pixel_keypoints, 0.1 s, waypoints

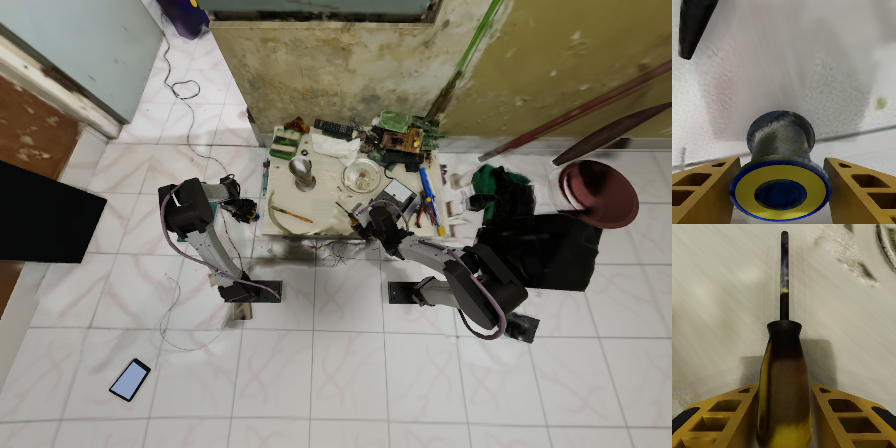R 87 -11 772, -50 -27 83, 69 -70 19, 27. L -426 -47 947, 3 29 96, 27 -92 27, 49. Camera 943, 0 -26 -97

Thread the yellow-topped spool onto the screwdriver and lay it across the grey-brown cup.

R541509500519499503523493497 L396469453414477452411484467
